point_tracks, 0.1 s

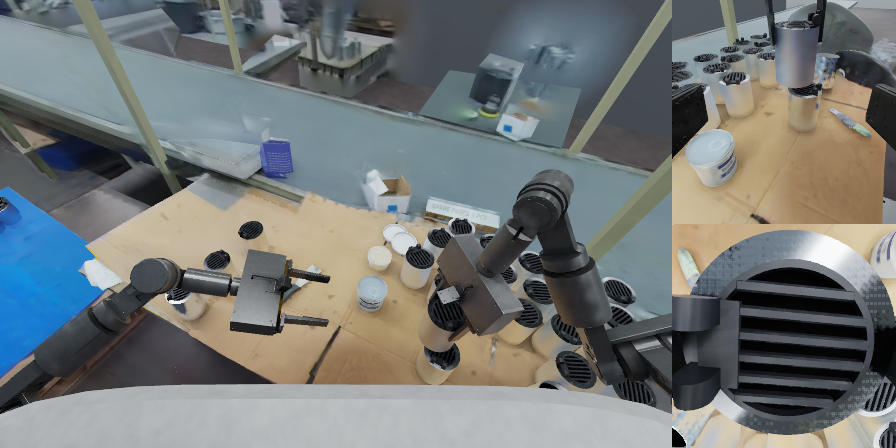R 232 197 680, -17 68 71, -25 -73 64, 83. L -28 161 679, 97 19 18, -2 74 -67, 94. Base. Head 0 48. Camera 875, 0 -66 -75
0: (472.0, 285.8, 0.595)
1: (457.2, 339.9, 0.647)
2: (434.6, 295.6, 0.713)
10: (265.9, 291.2, 0.658)
11: (321.3, 325.2, 0.641)
12: (324.0, 276.9, 0.717)
base: (0.000, 0.000, 0.000)
head: (0.000, 0.839)

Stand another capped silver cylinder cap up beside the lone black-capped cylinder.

0: (449.5, 300.1, 0.575)
1: (434.8, 351.5, 0.631)
2: (416.1, 310.5, 0.689)
10: (265.9, 291.2, 0.658)
11: (321.3, 325.3, 0.641)
12: (323.9, 276.8, 0.718)
base: (0.000, 0.000, 0.001)
head: (0.000, 0.837)
